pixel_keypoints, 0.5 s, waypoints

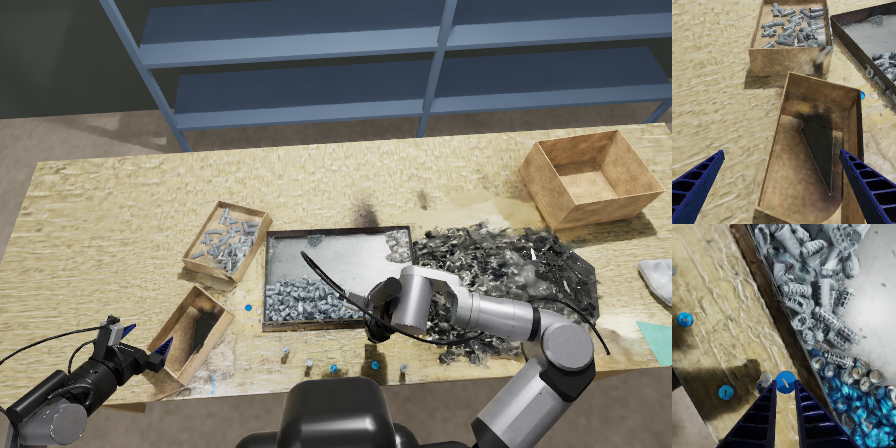R 94 251 1025, -25 37 89, 37 -82 44, 18. L -446 263 977, 27 -39 88, 95 25 -19, 103. Camera 1105, -2 -48 -88

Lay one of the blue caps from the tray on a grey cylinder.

R565657491542676492545658489 L279714500340675499294650501
